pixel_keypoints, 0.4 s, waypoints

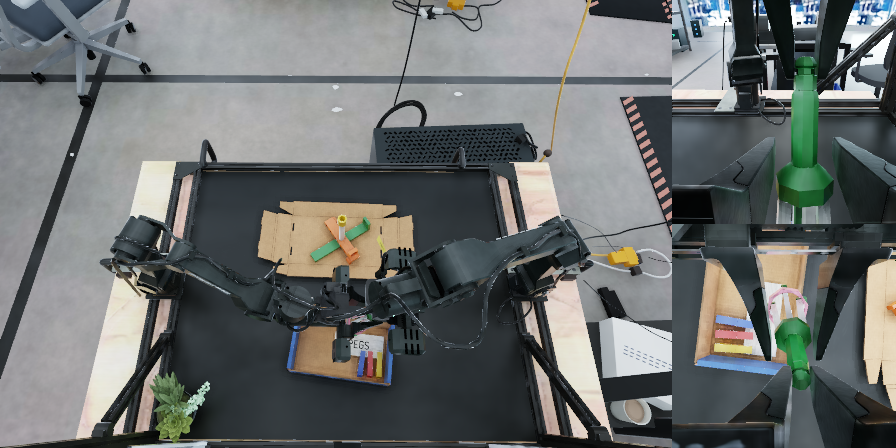R 102 166 783, -31 40 86, 0 -91 42, 10. L 83 186 826, 99 7 15, 0 91 -42, 31. Camera 1025, 0 -42 -91

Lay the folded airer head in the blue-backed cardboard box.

R580603498552634502551619496 L484629488543649489542616486
